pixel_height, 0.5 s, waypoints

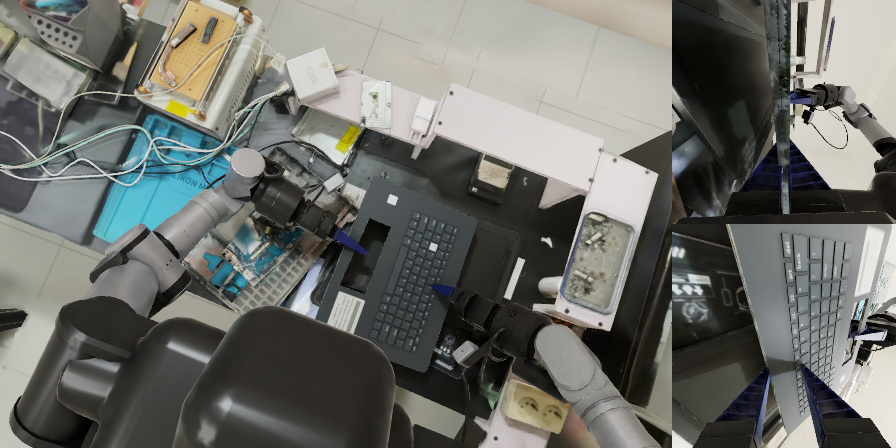R 216 1053 -1, -56 77 29, -69 -63 36, 45. L 52 1029 83, 88 14 -46, 13 -99 -6, 8. Camera 1123, 0 99 13, 100 0 0

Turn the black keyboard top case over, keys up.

R445295055496500491516 L368255081502500504492
